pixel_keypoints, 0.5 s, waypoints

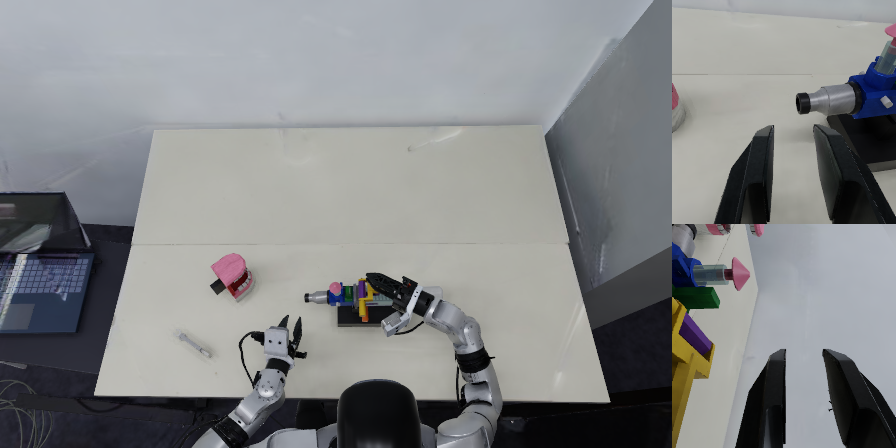R 74 115 975, -87 -40 29, -10 -45 -89, 22. L -96 217 1038, 23 -71 67, 97 11 -21, 23. Camera 1138, -1 -45 -89

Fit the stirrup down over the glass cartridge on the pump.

R587619500535585497535577503 L433741494423674511408687497
